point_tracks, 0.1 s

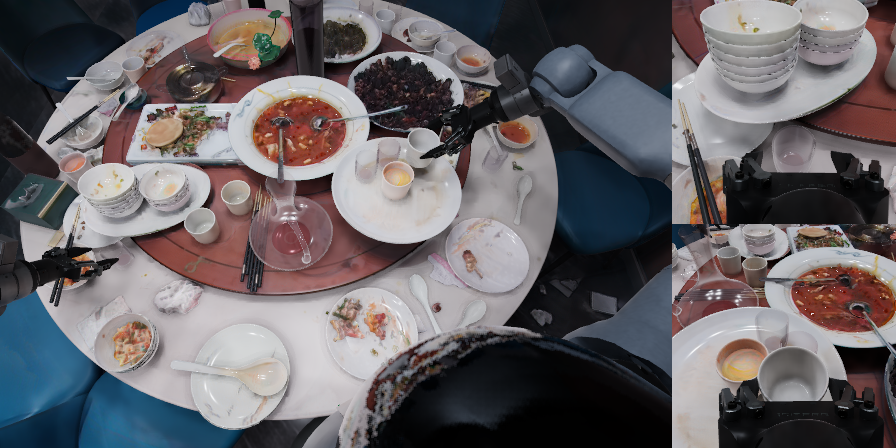R 200 -183 862, -71 29 65, 9 -87 49, 73. L -548 72 879, 24 -16 96, 93 31 -18, 76. Camera 886, 0 -49 -87
0: (471.8, 120.2, 0.784)
1: (423.2, 160.4, 0.840)
2: (422.3, 129.6, 0.885)
10: (53.4, 268.6, 0.764)
11: (119.4, 261.4, 0.870)
12: (85.9, 248.3, 0.888)

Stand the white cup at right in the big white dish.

0: (467.3, 131.6, 0.812)
1: (420.7, 167.3, 0.871)
2: (420.0, 142.6, 0.908)
10: (64.1, 265.8, 0.790)
11: (126.7, 259.0, 0.897)
12: (94.2, 246.6, 0.914)
